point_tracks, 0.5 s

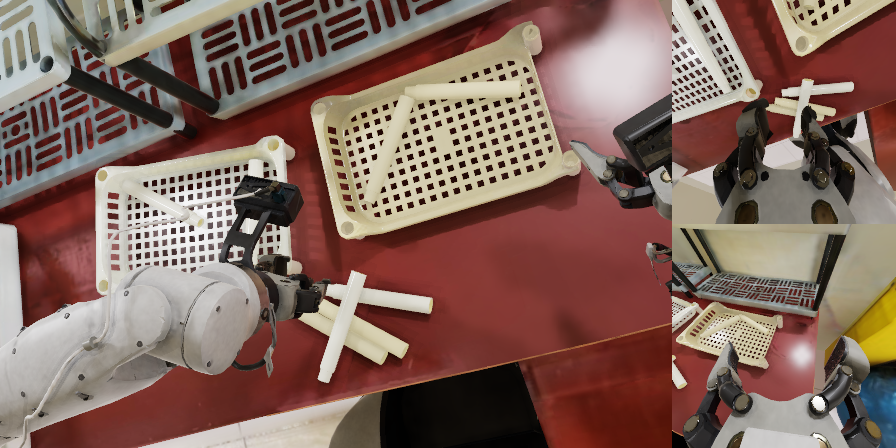R 269 -110 623, -33 -78 54, 82 -52 -25, 120. L -40 71 820, 39 -4 92, 91 19 -37, 42. Camera 857, -35 -14 -93
0: (717.7, 202.4, 0.558)
1: (564.4, 144.1, 0.641)
2: (708.4, 56.2, 0.605)
10: (252.1, 298.4, 0.709)
11: (325.9, 289.7, 0.808)
12: (279.5, 278.3, 0.831)

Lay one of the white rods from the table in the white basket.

10: (278.9, 296.8, 0.706)
11: (346.4, 305.3, 0.806)
12: (299.9, 288.9, 0.829)
